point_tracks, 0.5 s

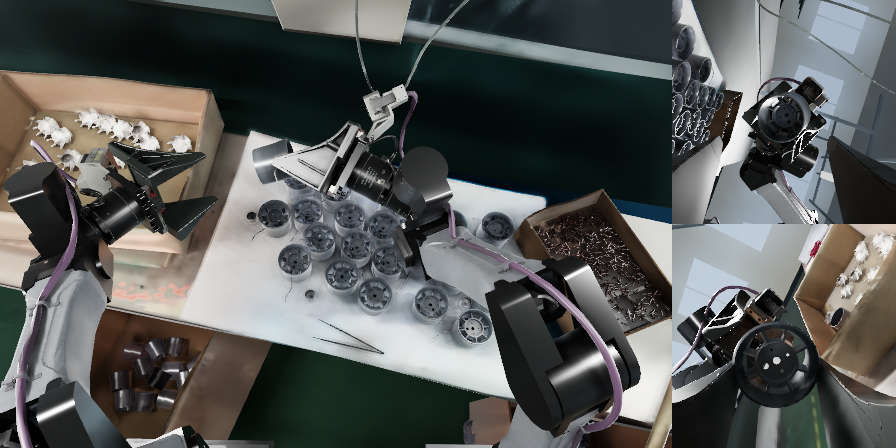R -67 -87 674, -88 -47 8, 11 -3 99, 55. L -190 -62 669, 63 -58 51, -3 -68 -73, 78. Camera 814, 0 -41 -91
0: (363.5, 202.2, 0.664)
1: (282.6, 159.4, 0.637)
2: (293.6, 164.9, 0.712)
10: (126.6, 229.9, 0.607)
11: (191.2, 151.9, 0.633)
12: (207.9, 204.4, 0.705)

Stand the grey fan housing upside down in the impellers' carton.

0: (361.1, 191.0, 0.662)
1: (280.7, 153.4, 0.620)
2: (280.0, 159.7, 0.676)
10: (142.9, 225.2, 0.592)
11: (207.6, 143.6, 0.611)
12: (233.6, 202.4, 0.675)
